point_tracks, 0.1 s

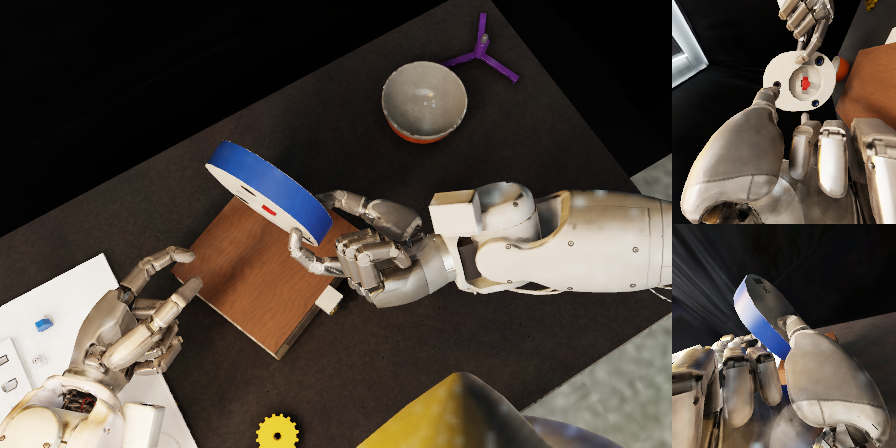R -31 -9 752, -82 -55 -13, 53 -83 16, 29, tips -43 -75 195, -41 -116 199, -22 -78 99, -2 -81 93, 16 -87 81. L -159 60 744, 87 -49 7, -28 -36 89, 58, tips -50 63 193, -49 135 199, -20 79 100, 0 81 94, 18 85 83. Camera 955, 0 -30 -95
0: (395.6, 274.7, 0.768)
1: (296.7, 234.7, 0.749)
2: (320.4, 198.3, 0.756)
3: (-0.043, -0.075, 0.195)
4: (-0.041, -0.116, 0.199)
5: (-0.022, -0.078, 0.099)
6: (-0.002, -0.081, 0.093)
7: (0.016, -0.087, 0.081)
10: (95.3, 333.0, 0.736)
11: (189.1, 263.6, 0.779)
12: (195.2, 294.2, 0.709)
13: (-0.050, 0.063, 0.193)
14: (-0.049, 0.135, 0.199)
15: (-0.020, 0.079, 0.100)
16: (0.000, 0.081, 0.094)
17: (0.018, 0.085, 0.083)

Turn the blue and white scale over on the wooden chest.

0: (386.9, 274.5, 0.759)
1: (296.1, 218.9, 0.743)
2: (306.1, 204.7, 0.749)
10: (101.9, 345.9, 0.742)
11: (189.4, 269.0, 0.780)
12: (190.9, 296.0, 0.706)
13: (-0.049, 0.064, 0.193)
14: (-0.049, 0.134, 0.199)
